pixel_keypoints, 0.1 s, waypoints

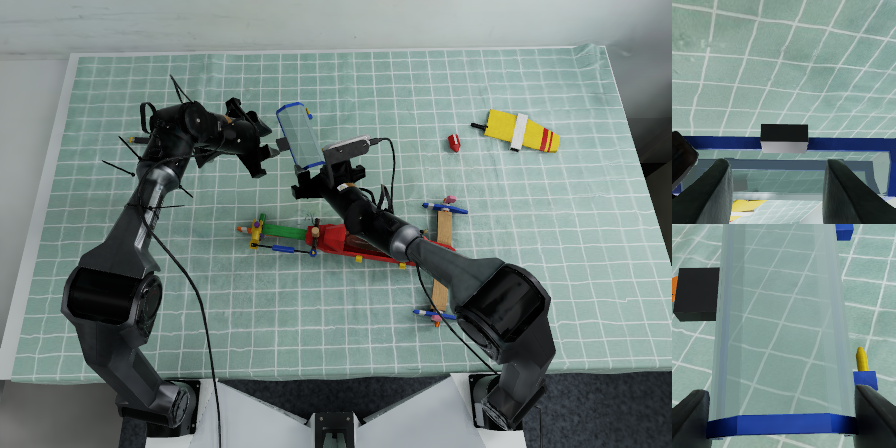R -45 -115 890, -45 -50 74, 89 -32 32, 58. L -127 -154 848, 44 -6 90, -35 -93 11, 37. Camera 928, 0 -36 -93

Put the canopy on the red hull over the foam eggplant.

R505454501462420503492407498 L393365503430355503441400502
